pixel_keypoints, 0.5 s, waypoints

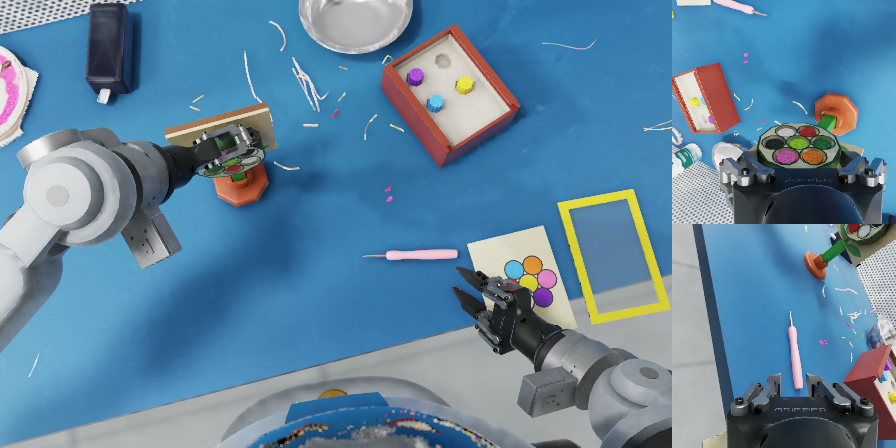R 168 78 994, -51 -42 75, 8 -89 -44, 30. L -135 -93 934, 35 -23 91, -83 37 42, 91. Camera 1021, 0 -27 -96

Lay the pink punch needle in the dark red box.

R683584501611588496614530511 L344411490375406483417372501
